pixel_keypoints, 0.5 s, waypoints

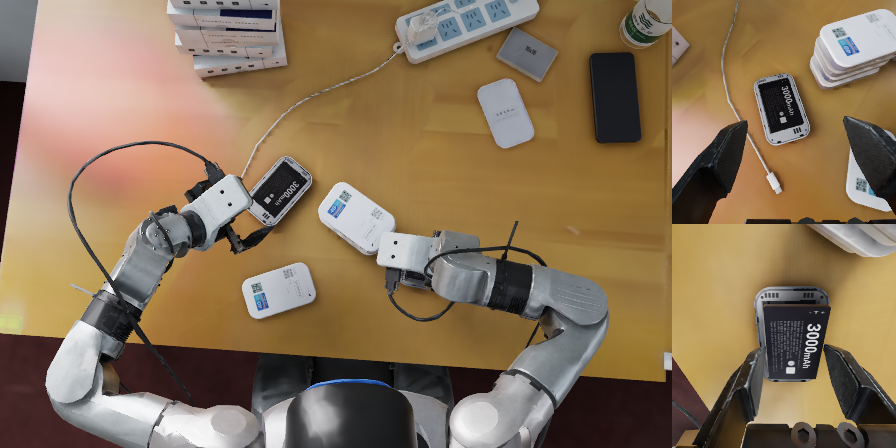R 146 62 1080, -3 14 99, 20 -97 14, 48. L -120 -26 1041, 63 -29 72, 54 83 -13, 77. Camera 1115, 0 -14 -99

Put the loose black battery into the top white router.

R611553505594591505600539504 L352509500435517500398429500
